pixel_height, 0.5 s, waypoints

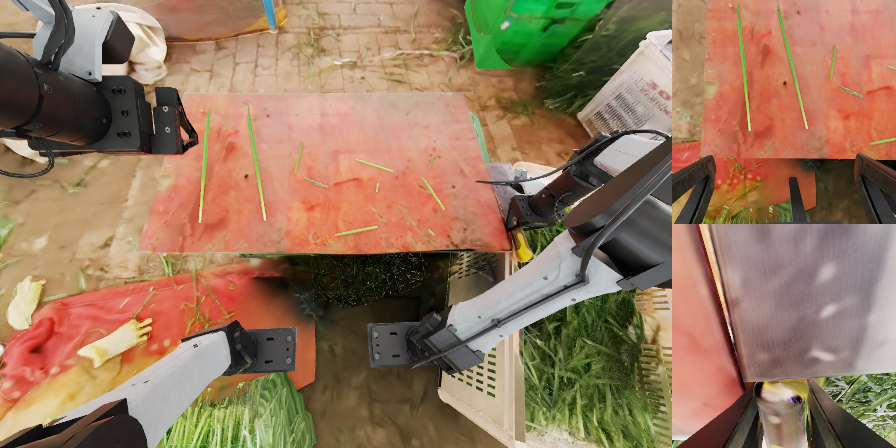R 456 559 216, -4 99 -15, 100 4 -1, 30. L -232 250 217, -1 88 47, 100 0 3, 97. Camera 562, 2 93 37, 100 -2 0

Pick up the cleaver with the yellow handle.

R479197077506520510470 L150137311500500500501
